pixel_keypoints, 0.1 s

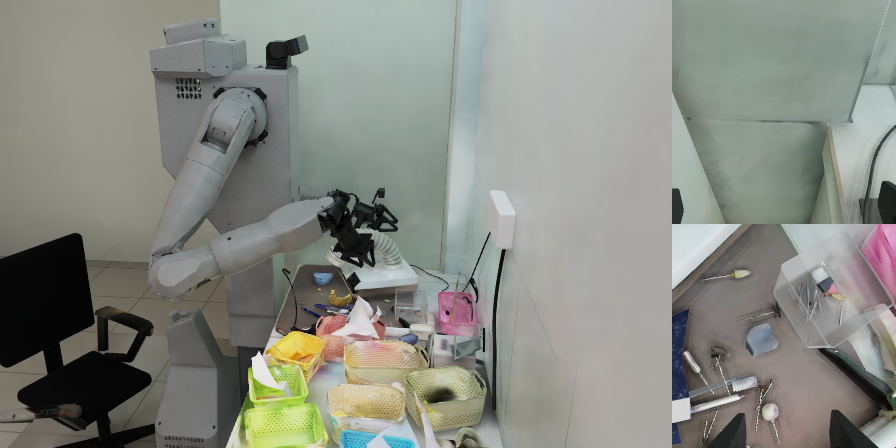R 86 110 1740, 47 67 57, 77 -1 -64, 38. L 206 2 2179, 92 38 2, -11 32 -94, 89. Camera 883, 0 -94 -34

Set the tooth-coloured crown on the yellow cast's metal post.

R511507498518551498532551506 L527482500
